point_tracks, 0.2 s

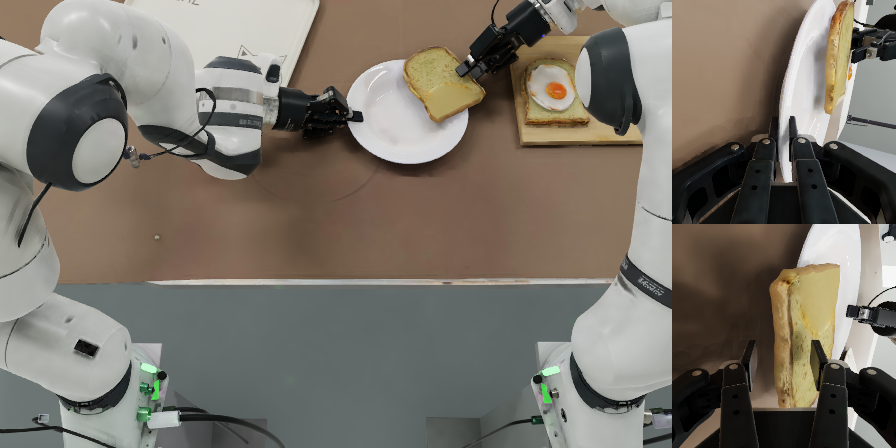R 244 -281 1242, -74 58 34, -49 -10 -87, 45. L 34 -193 1216, 88 4 48, 44 -44 -78, 10. Camera 1063, -1 -40 -92
0: (519.7, 30.3, 1.201)
1: (471.7, 79.1, 1.270)
2: (460.8, 68.6, 1.214)
10: (295.4, 110.8, 1.159)
11: (358.6, 113.9, 1.204)
12: (350.9, 123.2, 1.228)

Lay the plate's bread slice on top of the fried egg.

0: (513.7, 33.6, 1.216)
1: (464.4, 81.0, 1.278)
2: (455.2, 69.1, 1.220)
10: (293.0, 109.9, 1.158)
11: (355.1, 114.1, 1.207)
12: (350.1, 120.2, 1.223)
